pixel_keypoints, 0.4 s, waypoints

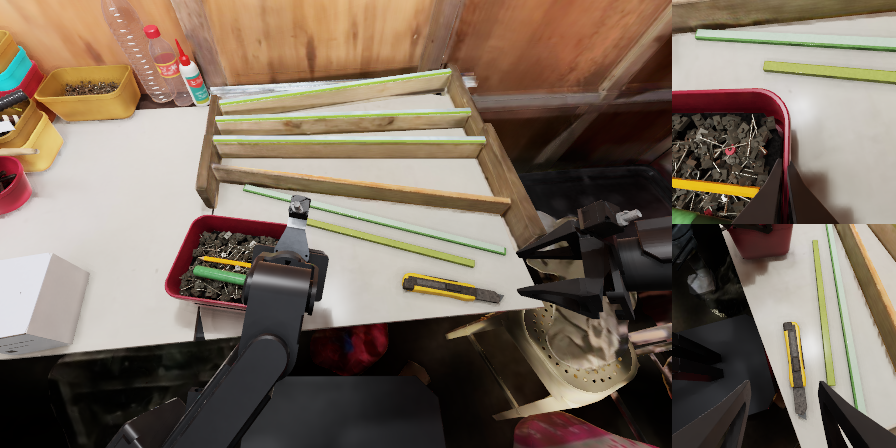R 252 63 391, -68 20 70, 29 -81 51, 53. L -70 60 494, -6 -8 99, 98 17 7, 3. Base. Camera 535, 0 -52 -85

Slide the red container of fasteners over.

R822557500692613498690534503 L440582462480559468435546474 B500500500
